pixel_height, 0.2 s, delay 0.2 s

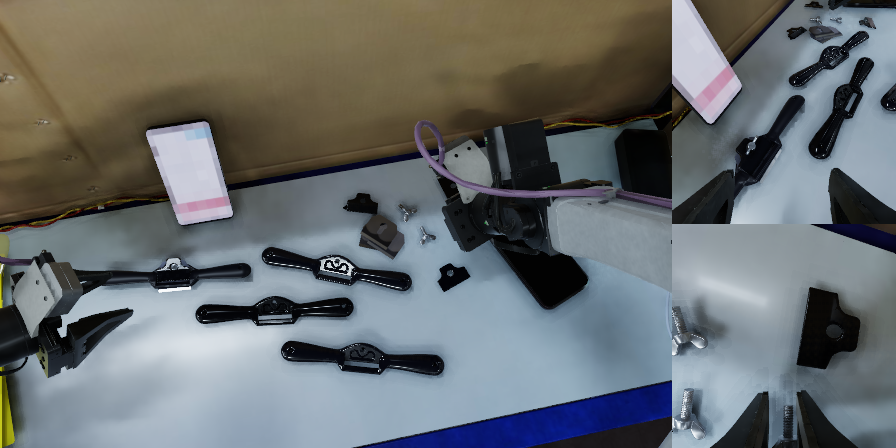R 170 718 347, -25 87 42, 85 -1 52, 14. L -261 629 194, 74 44 51, 57 -1 -82, 49. Camera 739, 0 91 42, 100 0 0

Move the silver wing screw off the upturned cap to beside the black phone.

R457217016498501499496 L110297111500500500501
